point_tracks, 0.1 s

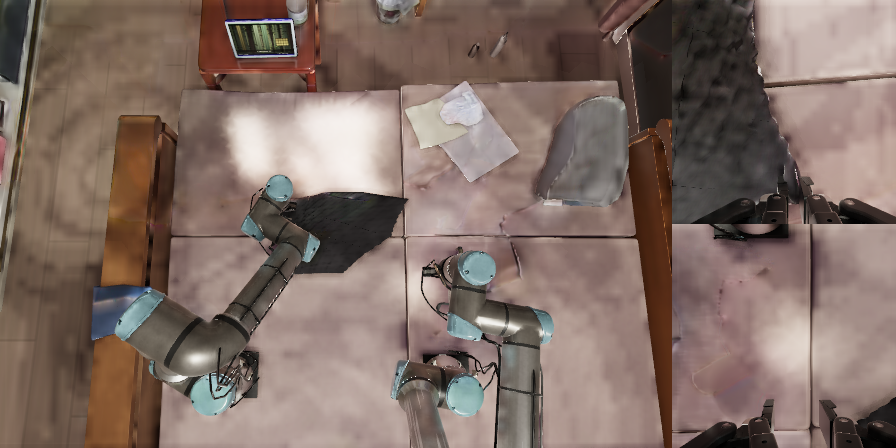R 306 145 1130, -1 16 99, -100 0 -1, 40. L -213 -57 1362, -19 15 97, -98 -14 -17, 12. Camera 1387, 1 -16 -99
0: (451.5, 271.1, 1.011)
1: (449.1, 272.8, 1.130)
2: (428.9, 272.8, 1.129)
10: (277.8, 201.3, 1.246)
11: (272.1, 207.4, 1.360)
12: (281.1, 208.8, 1.365)

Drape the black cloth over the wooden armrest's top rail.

0: (451.6, 271.0, 1.011)
1: (449.0, 272.8, 1.130)
2: (429.0, 272.7, 1.129)
10: (286.9, 200.7, 1.220)
11: (272.2, 205.0, 1.321)
12: (277.7, 206.2, 1.330)
